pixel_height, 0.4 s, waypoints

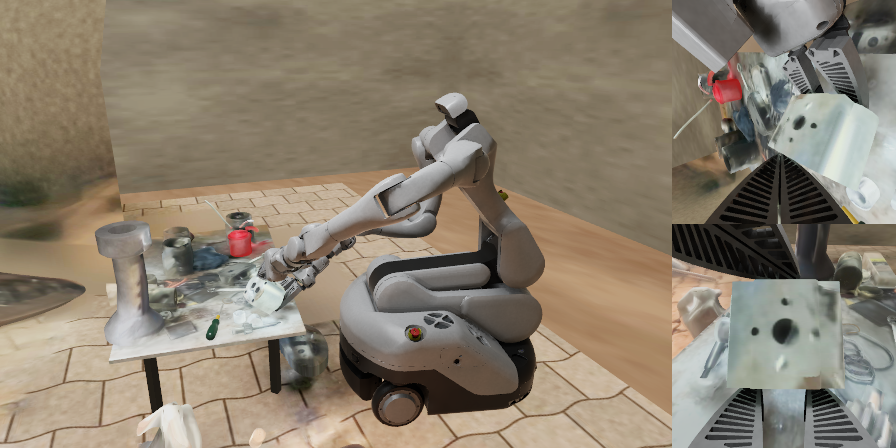R -213 846 1525, -71 59 -40, -49 1 87, 52. L -249 727 1506, -49 56 67, 15 81 -57, 0. Base. Camera 863, 0 34 94, 100 0 0

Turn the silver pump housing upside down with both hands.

R274303018499500501501 L262274135499500501500 B500500500
